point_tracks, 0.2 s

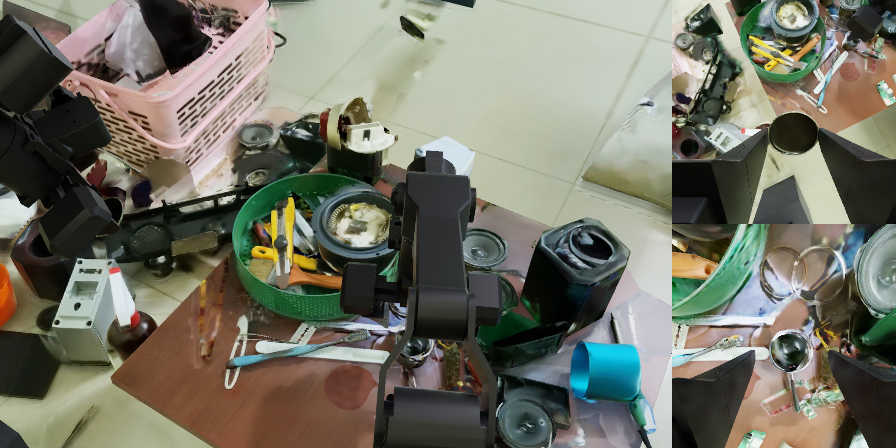R 101 126 864, 1 61 79, 99 8 -8, 68. L -255 -13 737, 41 42 81, 55 60 -58, 43. Camera 769, 0 -70 -72
0: (424.1, 271.1, 0.769)
1: (381.1, 320.7, 0.867)
2: (450.6, 326.8, 0.861)
10: (12.0, 156.2, 0.640)
11: (110.4, 229.3, 0.719)
12: (90.1, 195.3, 0.756)

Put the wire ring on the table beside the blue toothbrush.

0: (423.4, 278.9, 0.776)
1: (381.0, 327.2, 0.875)
2: (449.7, 333.2, 0.868)
10: (12.0, 156.4, 0.640)
11: (109.3, 227.8, 0.721)
12: (91.0, 197.1, 0.754)
